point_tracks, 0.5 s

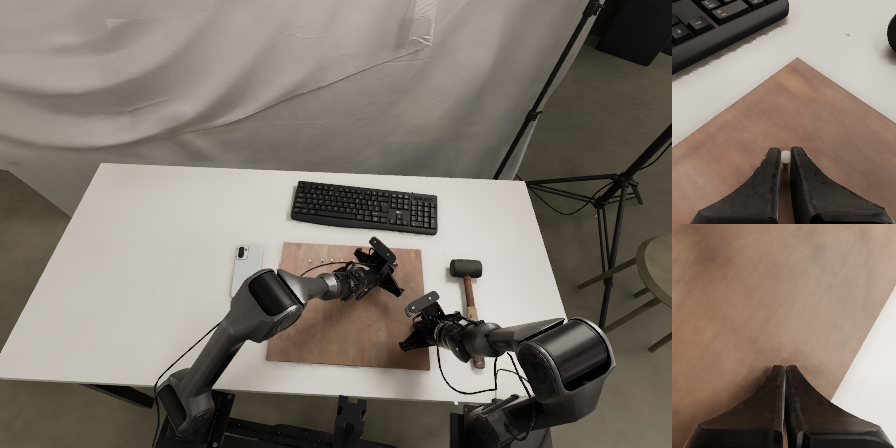R 205 256 946, -22 14 96, 89 -38 26, 0. L 152 115 1033, 61 -10 79, 65 64 -42, 6. Camera 946, 1 -56 -83
0: (441.7, 333.4, 0.830)
1: (414.7, 328.4, 0.943)
2: (421.4, 324.8, 0.948)
10: (368.1, 275.3, 0.938)
11: (395.2, 269.4, 1.027)
12: (388.5, 263.0, 1.038)

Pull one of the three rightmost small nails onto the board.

0: (444.6, 340.2, 0.832)
1: (419.5, 339.2, 0.944)
2: (426.1, 335.6, 0.949)
10: (375.8, 259.6, 0.887)
11: (408.7, 246.7, 0.961)
12: (403.1, 241.5, 0.970)
